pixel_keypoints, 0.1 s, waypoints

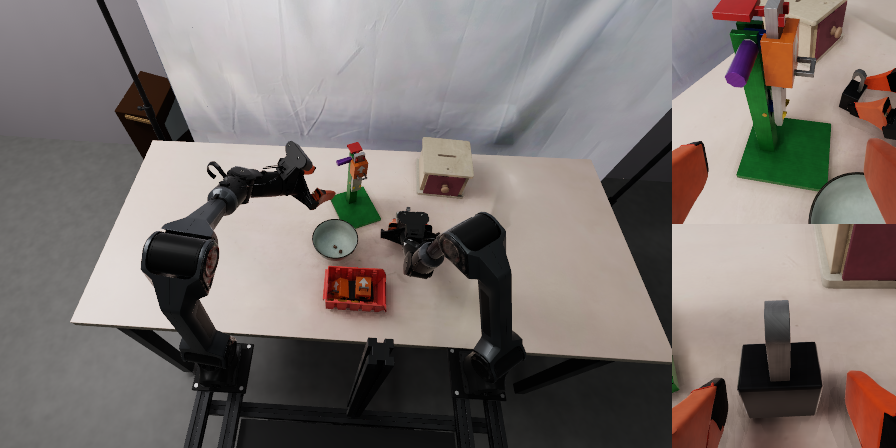R 210 -1 1093, 5 -45 89, 100 7 -3, 69. L -41 -106 936, 73 -10 68, 52 72 -46, 90. Camera 943, 2 -54 -84

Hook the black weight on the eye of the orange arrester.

R575524516554493514586496515 L444438499496461497472414501
